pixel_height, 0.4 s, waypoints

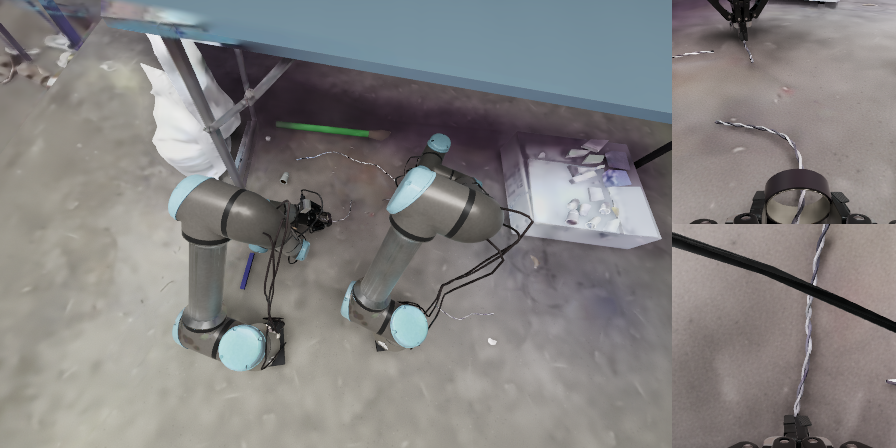R 399 1049 634, 0 100 -1, -54 0 84, 2. L 17 1044 472, 81 57 13, 16 0 -99, 44. Camera 1068, 5 92 40, 100 -5 0

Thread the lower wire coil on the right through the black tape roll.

R415185050500500500498 L327220023500500500460
